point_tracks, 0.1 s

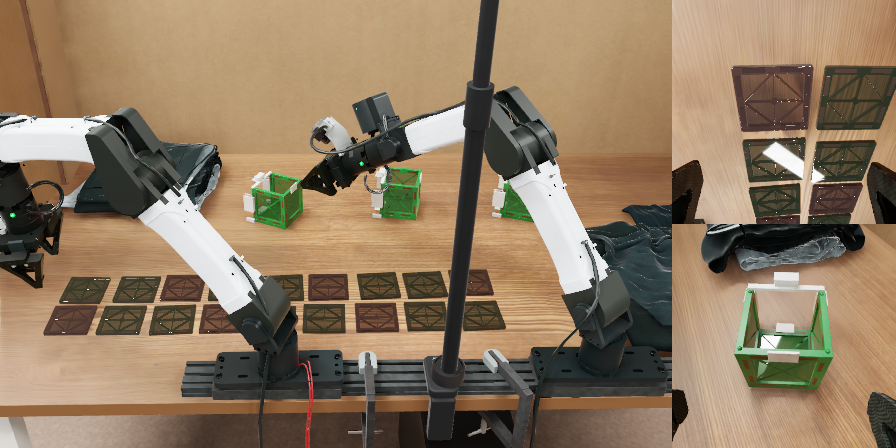R -39 -100 1499, -77 24 59, 42 -50 75, 91. L -488 69 1256, 12 79 60, -1 -61 80, 85. Camera 862, 0 -84 -54
0: (364.1, 156.6, 1.428)
1: (303.8, 187.0, 1.457)
2: (328.3, 161.7, 1.541)
10: (18.3, 207.9, 1.183)
11: (53.9, 245.4, 1.298)
12: (35.3, 286.4, 1.214)

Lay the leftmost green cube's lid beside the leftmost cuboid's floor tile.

0: (363.7, 157.6, 1.430)
1: (303.6, 188.3, 1.458)
2: (328.4, 163.1, 1.543)
10: (18.2, 209.5, 1.185)
11: (54.3, 246.9, 1.300)
12: (35.6, 287.9, 1.215)
